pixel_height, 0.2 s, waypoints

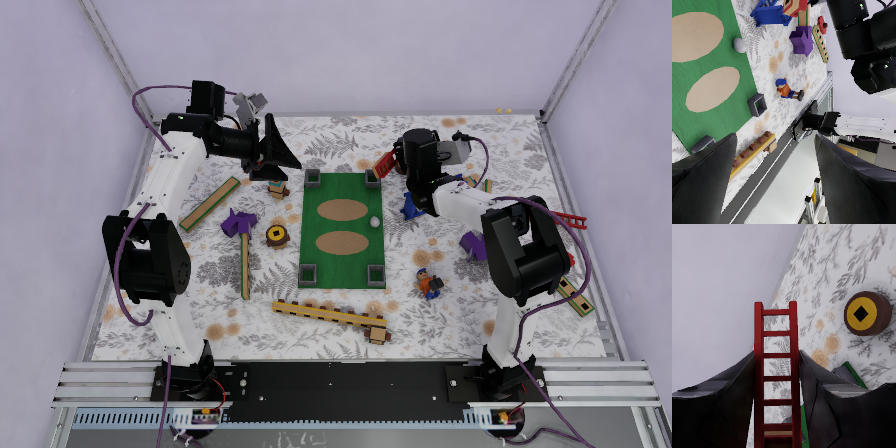R 159 800 694, 15 36 92, 39 83 -39, 31. L -107 711 555, 84 49 21, 53 -83 -19, 63. Camera 944, -1 86 51, 100 1 0

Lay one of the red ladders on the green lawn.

R391136183518490520469 L299164248489512482501
